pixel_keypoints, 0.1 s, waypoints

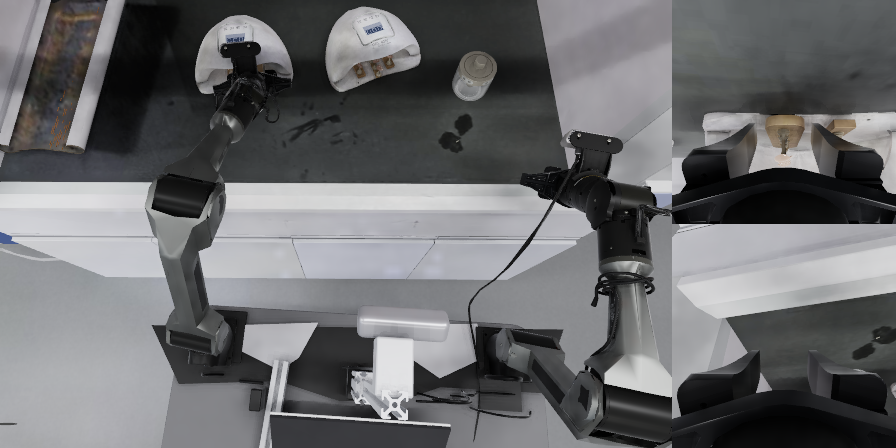R 401 -76 785, 11 -23 97, -98 -19 7, 39. L -182 -325 979, -8 -46 89, -99 10 -3, 53. Camera 852, 0 -31 -95

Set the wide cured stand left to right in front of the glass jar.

R748453501736443501700433501 L415301500406289500434285500
